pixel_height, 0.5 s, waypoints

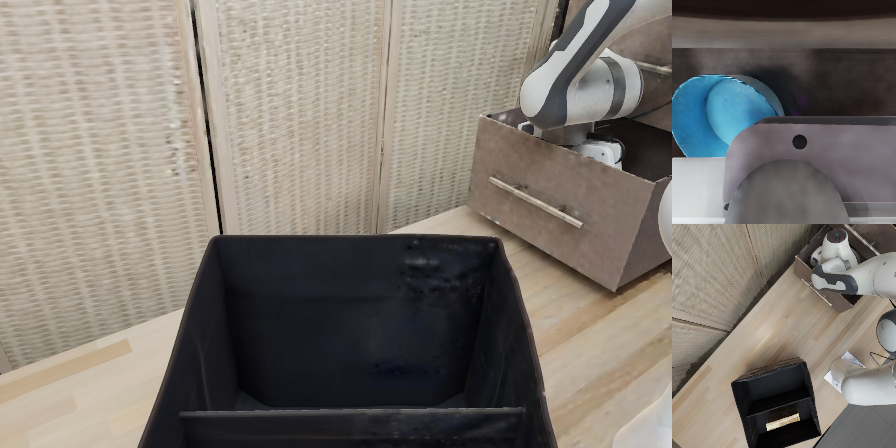R 428 474 841, 9 98 -16, -52 18 83, 2. Camera 566, 0 52 85, 100 0 0

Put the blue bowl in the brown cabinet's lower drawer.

R560210080500500499498
